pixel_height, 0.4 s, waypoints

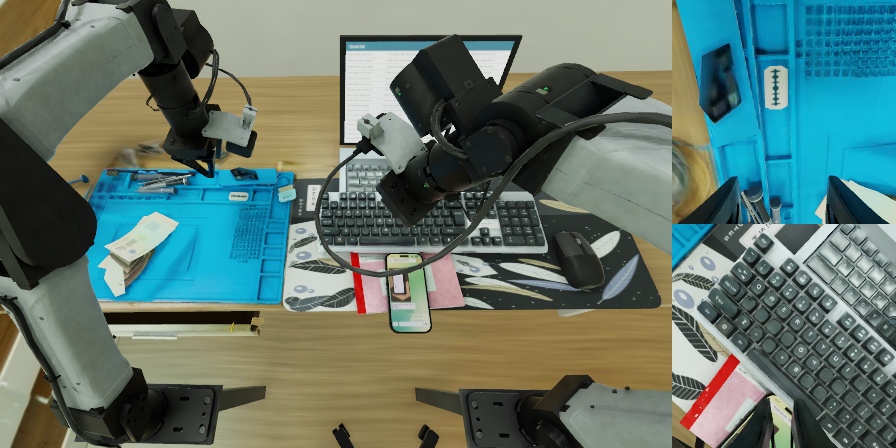R 78 385 238, -28 92 29, 73 0 69, 12. L -234 442 353, -1 100 -4, -5 -4 -100, 44. Camera 564, -1 89 45, 100 1 0

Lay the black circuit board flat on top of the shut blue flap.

R392198179500500500499 L211161124501500500499
